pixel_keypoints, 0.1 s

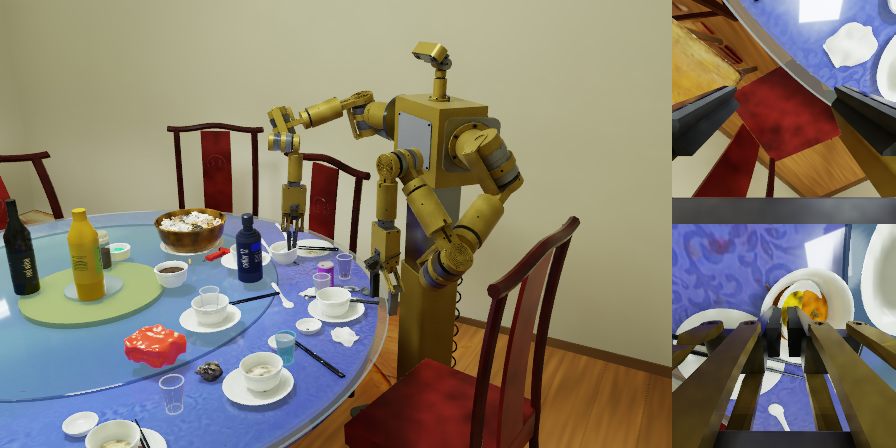R -160 79 2153, -7 94 33, -98 0 -19, 6. L 122 215 1543, 0 94 33, -36 -31 88, 91. Camera 877, 0 -94 -34

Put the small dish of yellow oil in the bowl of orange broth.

R457486500460533501450533500 L548561500
